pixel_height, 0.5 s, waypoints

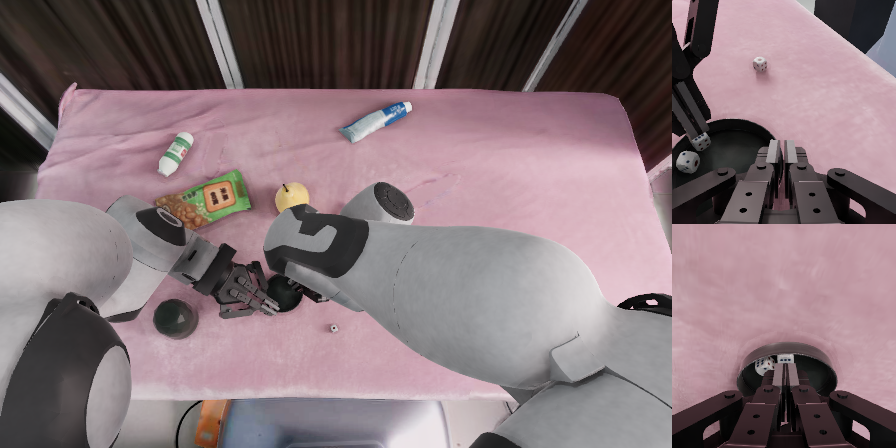R -84 810 206, -48 87 -14, 27 0 -96, 1. L -145 825 163, 73 56 -39, -47 0 -88, 4. Camera 851, -1 93 38, 100 1 0

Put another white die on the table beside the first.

R299284030500500500499 L269307027500500500496
